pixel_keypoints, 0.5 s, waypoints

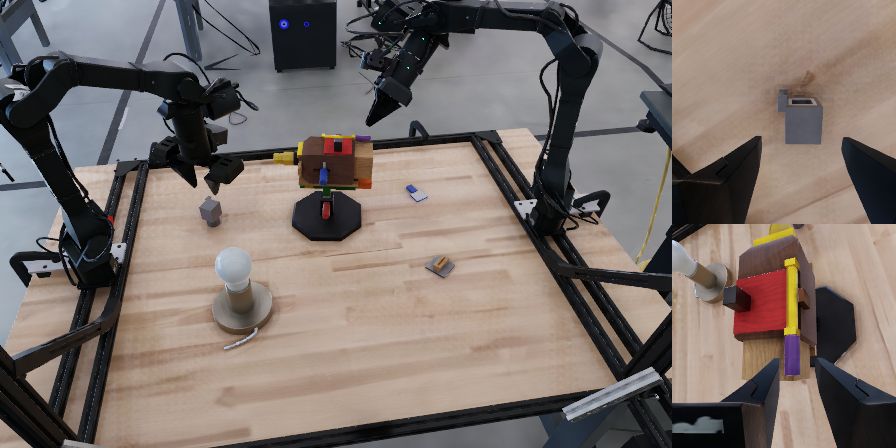R 71 -210 948, -55 78 29, 1 -34 94, 22. L -279 -79 992, 0 70 71, 90 31 -30, 50. Camera 726, 0 -73 -69

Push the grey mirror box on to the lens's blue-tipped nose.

R570269500536348500534344500 L358377500385456496355441498
